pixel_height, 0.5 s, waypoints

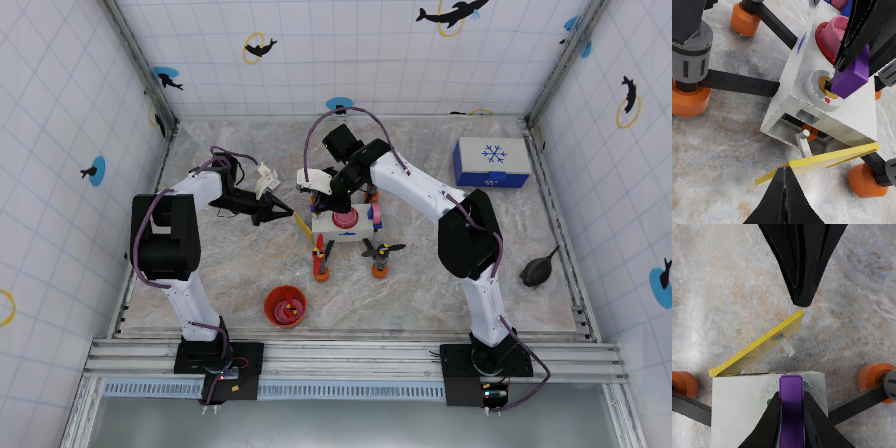R -60 813 508, -57 82 -2, -2 0 100, 10. L -138 847 514, 86 51 4, 30 -44 -85, 0. Camera 950, -2 87 49, 100 2 0

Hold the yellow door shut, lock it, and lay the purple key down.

R318206139500500501490 L288212103500500500501
